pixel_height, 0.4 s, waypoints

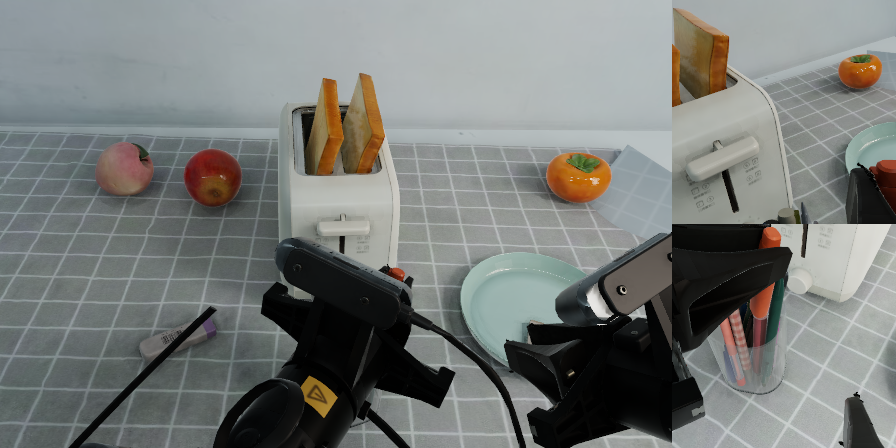R 156 344 246, -44 59 67, 83 0 55, 20. L 53 342 302, 45 17 87, 88 9 -47, 14. Camera 525, 2 67 74, 100 -3 0

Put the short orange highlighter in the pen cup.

R534350181500500500499 L378325140499493503496
